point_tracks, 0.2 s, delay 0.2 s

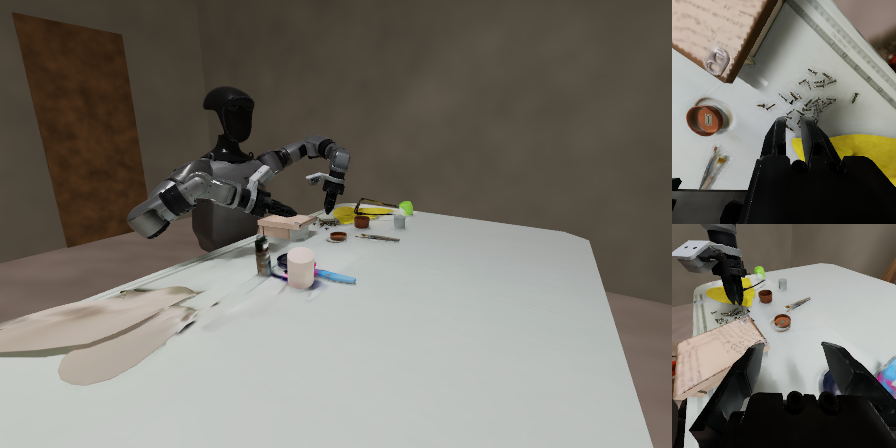R -123 -34 867, 82 24 52, 48 23 -85, 66. L -27 -43 1092, -25 94 24, -14 -28 95, 15. Camera 317, 0 -96 -28
0: (243.1, 197.6, 0.804)
1: (282.4, 207.4, 0.904)
2: (294.3, 214.1, 0.831)
10: (336.9, 174.5, 1.063)
11: (327.0, 209.4, 1.108)
12: (328.3, 212.0, 1.075)

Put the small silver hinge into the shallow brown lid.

0: (265.4, 199.5, 0.841)
1: (298.2, 208.6, 0.946)
2: (313.1, 215.4, 0.877)
10: (336.2, 175.2, 1.090)
11: (323.8, 208.5, 1.134)
12: (325.2, 211.1, 1.101)
